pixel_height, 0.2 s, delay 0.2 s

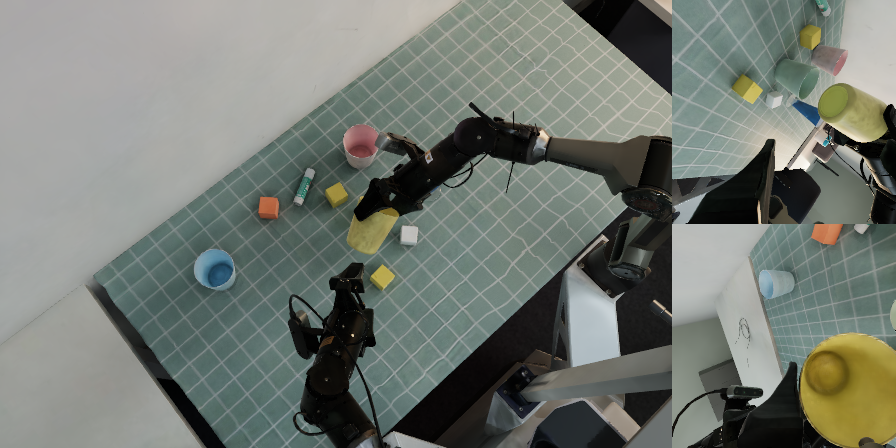R 68 962 316, -67 63 -38, 61 77 20, 72. L 40 957 176, 26 59 77, -19 -75 64, 91. Camera 1161, 0 96 29, 100 0 0

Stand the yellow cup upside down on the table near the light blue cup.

R389200223470528505459 L361257219501499459499
